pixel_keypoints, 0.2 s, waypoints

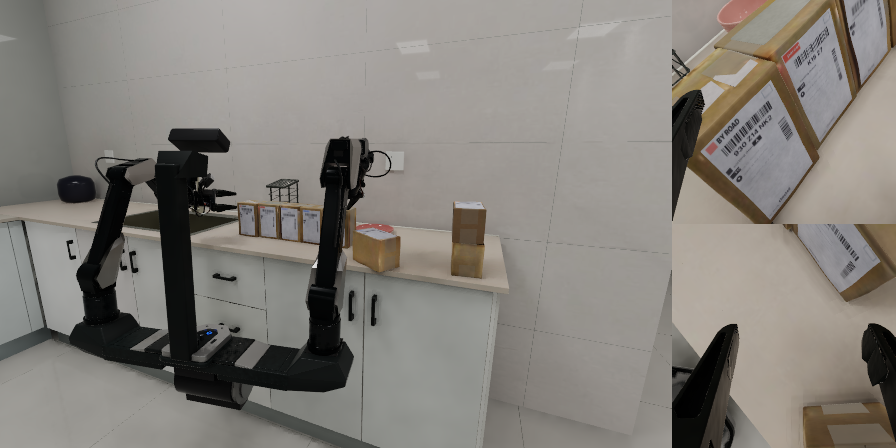R 14 -58 1157, -32 64 70, 88 -7 47, 59. L -409 -94 1320, 95 1 32, 26 54 -80, 105. Camera 371, 0 -97 -22

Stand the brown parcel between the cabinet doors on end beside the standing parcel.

R526434476499473473528469490 L366463500399477497398453504
